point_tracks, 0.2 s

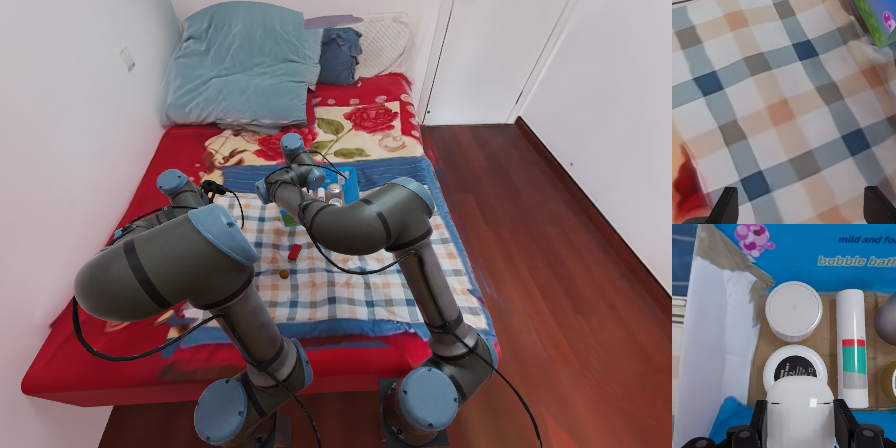R -144 -143 1192, 1 38 93, 100 -7 2, 46. L -419 4 1053, 13 38 91, 94 25 -24, 82. Camera 987, -3 -64 -76
0: (298.5, 175.5, 1.081)
1: (294.6, 191.1, 1.192)
2: (310.1, 190.0, 1.193)
10: (207.0, 211.5, 0.943)
11: (236.2, 228.5, 1.040)
12: (213.3, 221.6, 1.065)

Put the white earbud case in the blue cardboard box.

0: (298.4, 176.4, 1.117)
1: (299.5, 191.3, 1.228)
2: (305.4, 191.0, 1.228)
10: (207.0, 211.4, 0.943)
11: (236.2, 228.4, 1.040)
12: (213.3, 221.5, 1.065)
